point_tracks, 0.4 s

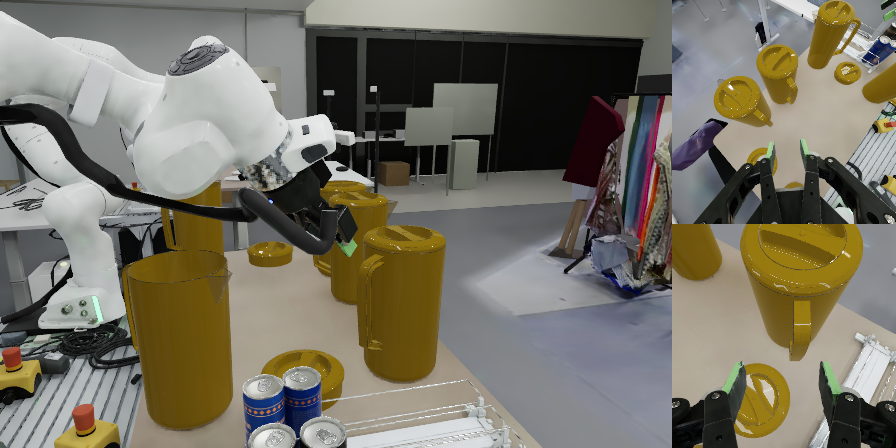R -2 31 723, 44 61 66, 74 18 -65, 58. L -194 -197 1241, 49 87 -4, -49 24 -84, 43. Camera 503, 0 -96 -26
0: (297.5, 193.7, 0.643)
1: (317.3, 238.6, 0.748)
2: (353.9, 248.8, 0.697)
10: (242.8, 112.7, 1.246)
11: (256.8, 152.2, 1.215)
12: (271.3, 149.7, 1.268)

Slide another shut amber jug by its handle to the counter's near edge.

0: (309.8, 206.1, 0.643)
1: (327.7, 249.3, 0.748)
2: (365.0, 260.4, 0.697)
10: (245.2, 111.3, 1.246)
11: (254.4, 149.4, 1.201)
12: (273.2, 147.5, 1.246)
